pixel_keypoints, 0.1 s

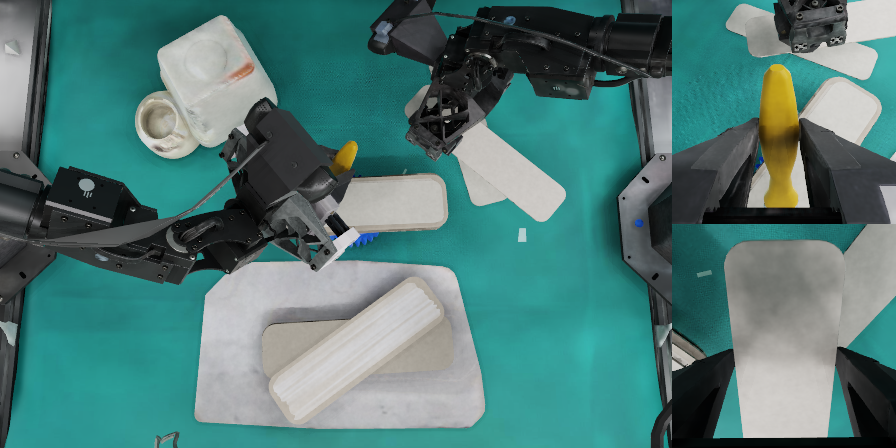R 149 -128 754, 3 21 98, 65 -74 14, 55. L 2 -60 616, 64 -40 66, 63 76 -14, 20. Camera 811, 0 -20 -98

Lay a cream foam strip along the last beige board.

R625311475592403479623337480 L380469502481421499459383498
